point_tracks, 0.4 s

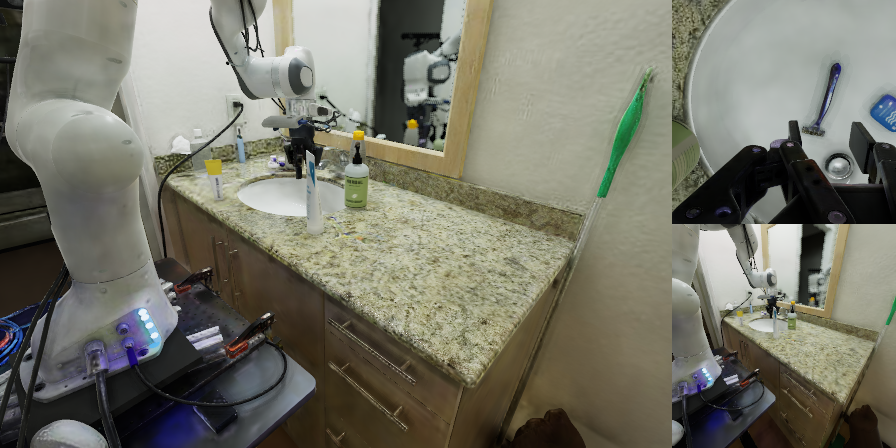R -97 -146 1005, 2 94 33, -78 -20 60, 42. Camera 382, 1 -90 -44
0: (302.2, 135.7, 0.965)
1: (311.7, 177.3, 0.986)
2: (297.1, 175.1, 1.023)

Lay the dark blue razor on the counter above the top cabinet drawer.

0: (302.2, 151.1, 1.017)
1: (310.1, 190.6, 1.032)
2: (298.9, 187.9, 1.077)
